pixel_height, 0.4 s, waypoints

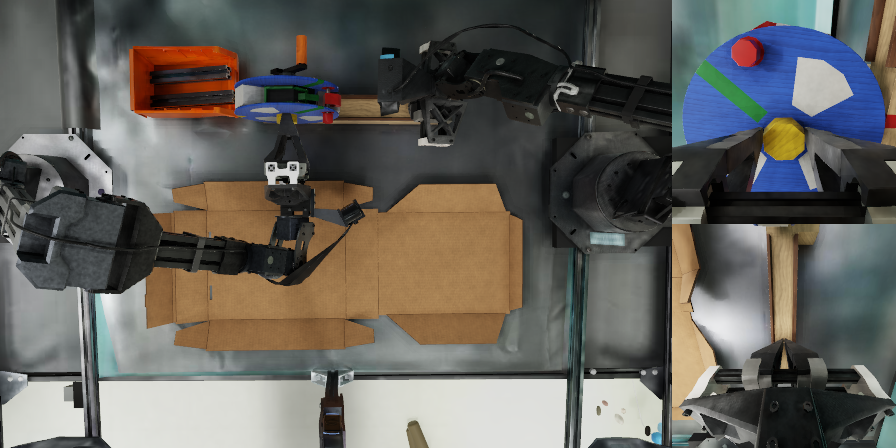R 142 824 167, -27 96 0, 1 0 100, 0. L -64 757 123, 1 0 100, 1 100 0, 30. Camera 864, 1 100 -3, 100 -1 0

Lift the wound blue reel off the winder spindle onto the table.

R417108033500500498500 L288143107501500501470
